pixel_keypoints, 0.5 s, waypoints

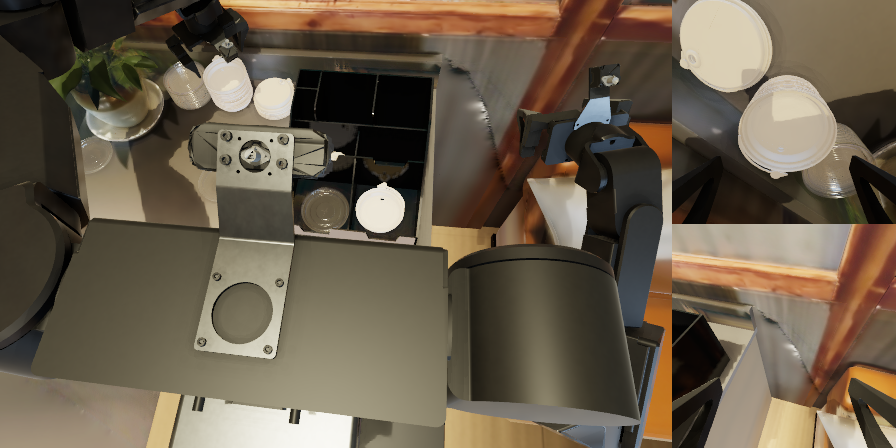R 334 -173 660, -9 -64 76, 99 -15 0, 99. L -240 -336 880, 7 38 92, -78 59 -19, 99. Base. Camera 773, -7 -40 -92

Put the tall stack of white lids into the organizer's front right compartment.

R760392500 L370212551366301544412258544 B500500500
